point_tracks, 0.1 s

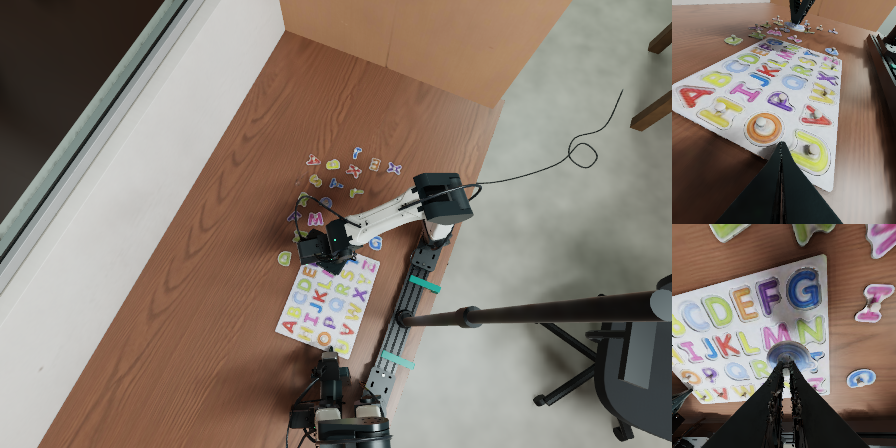R -6 106 1056, -8 30 95, 51 -81 30, 8. L -12 361 1036, 1 -71 71, 99 -9 -10, 0. Camera 1115, 0 -29 -96
0: (337.6, 251.2, 0.942)
1: (331.5, 264.7, 1.052)
2: (336.5, 256.6, 1.060)
10: (331.0, 395.2, 0.952)
11: (335.2, 351.1, 1.035)
12: (328.2, 351.5, 1.038)

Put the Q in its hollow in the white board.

0: (336.6, 267.5, 0.930)
1: (330.8, 278.9, 1.040)
2: (335.1, 273.4, 1.046)
10: (331.4, 396.0, 0.956)
11: (336.2, 354.6, 1.049)
12: (329.3, 355.1, 1.052)
